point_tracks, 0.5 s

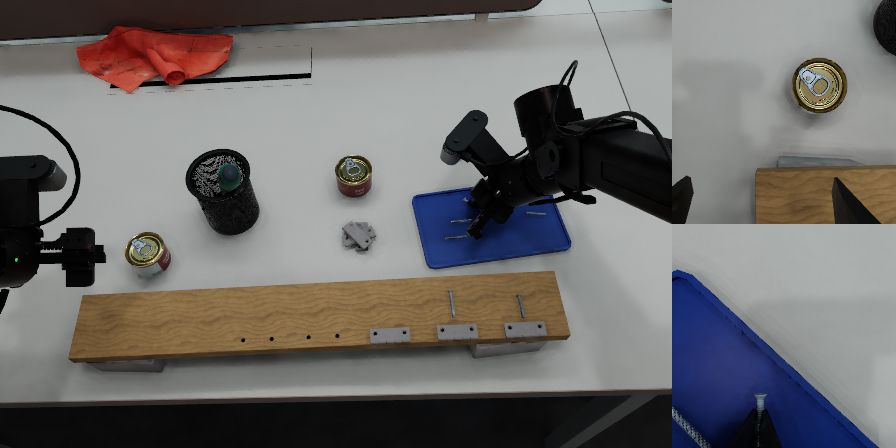R 199 -31 801, -33 20 92, 64 -67 37, 3. L -315 40 646, 7 6 100, 100 -2 -7, 66. Camera 691, -7 -53 -85
0: (530.8, 179.3, 0.691)
1: (471.5, 207.4, 0.797)
2: (480.3, 196.9, 0.806)
10: (-10.1, 260.2, 0.527)
11: (97.6, 258.6, 0.643)
12: (25.6, 259.8, 0.649)

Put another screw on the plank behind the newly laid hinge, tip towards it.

0: (536.0, 169.1, 0.670)
1: (475.6, 198.7, 0.777)
2: (483.5, 189.3, 0.785)
10: (-10.1, 260.1, 0.527)
11: (97.9, 258.7, 0.643)
12: (25.4, 259.9, 0.649)
